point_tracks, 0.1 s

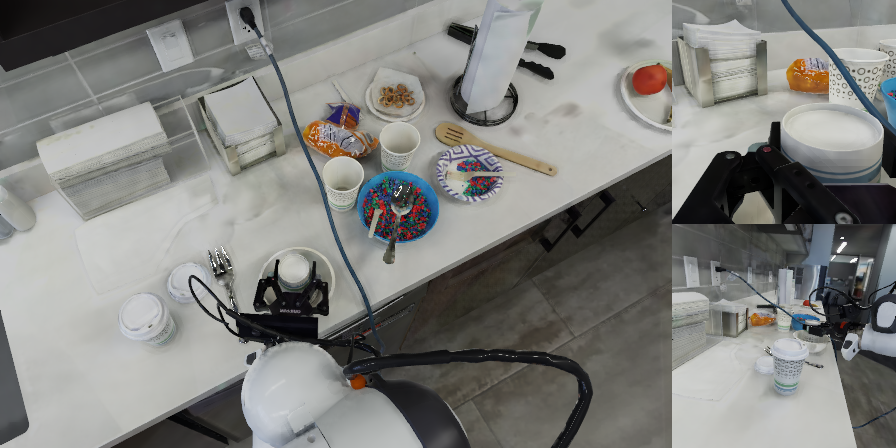R -78 80 1031, 5 -85 52, 100 5 -2, 68. Camera 1052, 0 -45 -89
0: (290.0, 322.9, 0.968)
1: (273.6, 263.7, 1.032)
2: (318.3, 265.9, 1.030)

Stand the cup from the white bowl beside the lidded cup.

0: (289.2, 322.7, 0.970)
1: (272.8, 263.8, 1.034)
2: (317.8, 266.0, 1.032)
